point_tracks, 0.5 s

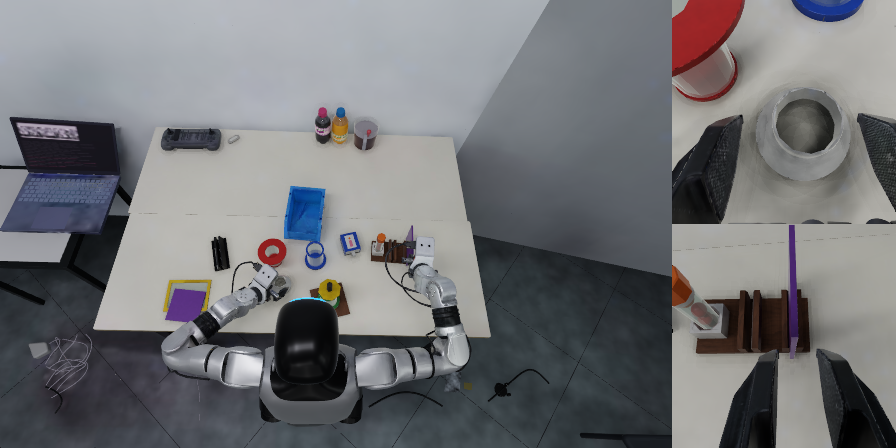R 234 98 1089, 3 -27 96, 100 8 0, 22. L -179 179 1138, 45 -21 87, 79 55 -28, 66. Camera 1129, 2 -48 -88
0: (423.4, 273.4, 0.973)
1: (408.0, 256.5, 1.089)
2: (422.3, 257.8, 1.089)
10: (252.6, 296.8, 1.033)
11: (288.2, 290.5, 1.126)
12: (267.7, 273.9, 1.150)

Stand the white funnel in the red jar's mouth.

0: (423.4, 273.4, 0.973)
1: (407.7, 256.4, 1.089)
2: (422.4, 257.7, 1.089)
10: (255.1, 295.7, 1.040)
11: (283.7, 284.6, 1.140)
12: (276.4, 278.6, 1.149)
